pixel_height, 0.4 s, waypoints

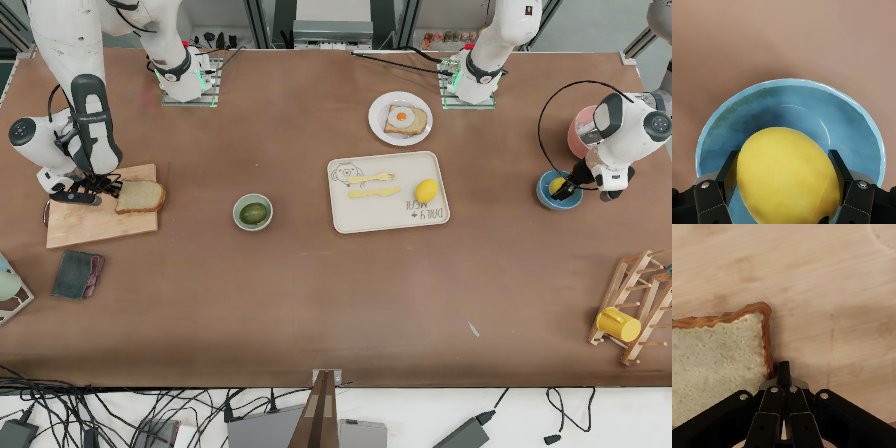R -695 1002 444, 0 100 1, -100 0 8, 0. L 736 988 462, 1 100 0, -67 1 -74, 73. Camera 1035, 1 95 33, 100 -1 0

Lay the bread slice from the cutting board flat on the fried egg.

R116192037499501501500 L559190045500500501510
